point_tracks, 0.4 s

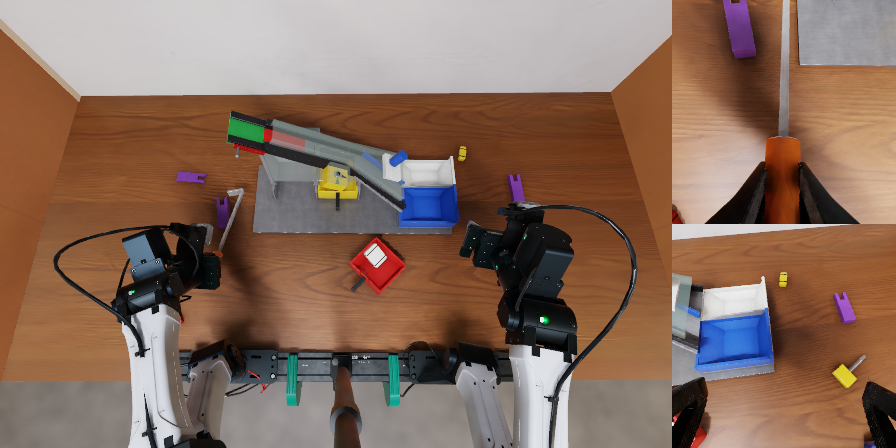R 310 13 685, 14 -50 86, 98 17 -6, 96. L -267 81 768, 15 -15 98, 99 3 -14, 20. Camera 891, -1 -32 -95
0: (513.4, 268.0, 0.582)
1: (465.6, 225.7, 0.689)
2: (525.8, 235.9, 0.681)
10: (181.9, 277.5, 0.651)
11: (222.1, 261.5, 0.765)
12: (205.0, 260.6, 0.771)

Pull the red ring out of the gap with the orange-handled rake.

0: (513.4, 267.9, 0.582)
1: (465.6, 225.7, 0.689)
2: (525.8, 235.9, 0.681)
10: (207.1, 287.6, 0.629)
11: (234.8, 271.1, 0.748)
12: (225.5, 271.2, 0.749)
